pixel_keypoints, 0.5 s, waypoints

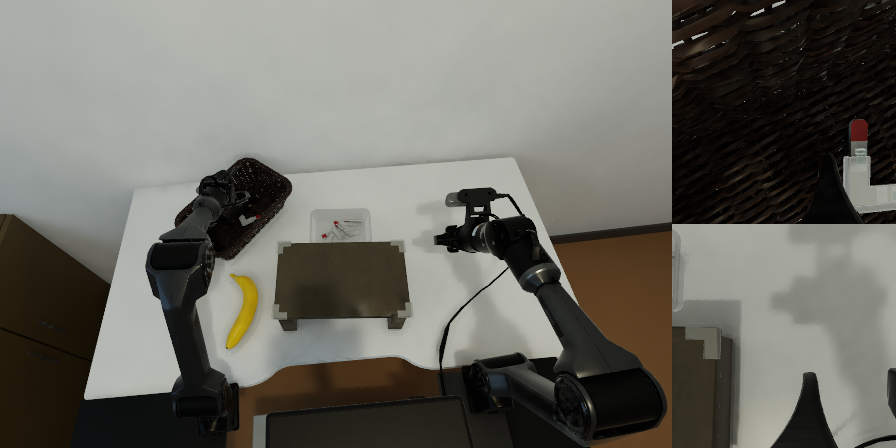R 270 31 824, -2 6 100, 100 -7 3, 43. L -275 -28 1067, 0 20 98, 84 -53 10, 38. Camera 924, -2 -52 -85

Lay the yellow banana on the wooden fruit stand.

R644519500606522500637519500 L380435403408446415382469412
